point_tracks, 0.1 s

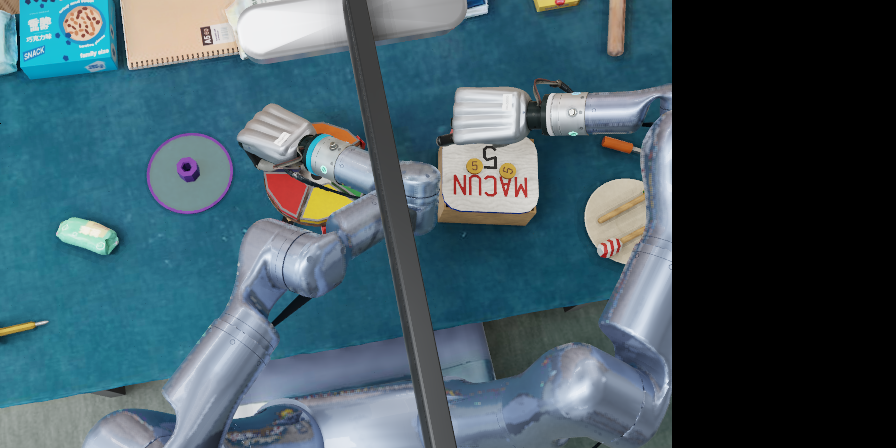R 208 -127 1137, 0 29 96, -100 0 0, 64, tips -12 91 132, -22 141 148, -29 85 92, -45 83 82, -60 78 70. L -77 -113 1167, 9 13 99, -80 -59 15, 63, tips -1 84 128, 14 135 146, 19 66 66, 34 65 59, 50 71 53. Camera 1221, 0 -29 -96
0: (487.7, 105.8, 1.022)
1: (499.9, 140.9, 1.137)
2: (444.8, 140.7, 1.137)
3: (-0.012, 0.091, 0.132)
4: (-0.022, 0.141, 0.148)
5: (-0.029, 0.085, 0.092)
6: (-0.045, 0.083, 0.082)
7: (-0.060, 0.078, 0.070)
10: (273.4, 132.2, 1.048)
11: (266.1, 136.7, 1.173)
12: (307.7, 166.9, 1.160)
13: (-0.001, 0.084, 0.128)
14: (0.014, 0.135, 0.146)
15: (0.019, 0.066, 0.066)
16: (0.034, 0.065, 0.059)
17: (0.050, 0.071, 0.053)

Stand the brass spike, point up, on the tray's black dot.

0: (487.6, 105.8, 1.022)
1: (502.0, 140.9, 1.137)
2: (442.6, 140.6, 1.137)
4: (-0.022, 0.140, 0.148)
10: (267.9, 127.3, 1.022)
11: (269.3, 140.8, 1.144)
12: (294.5, 159.8, 1.136)
13: (-0.002, 0.092, 0.118)
14: (0.016, 0.119, 0.144)
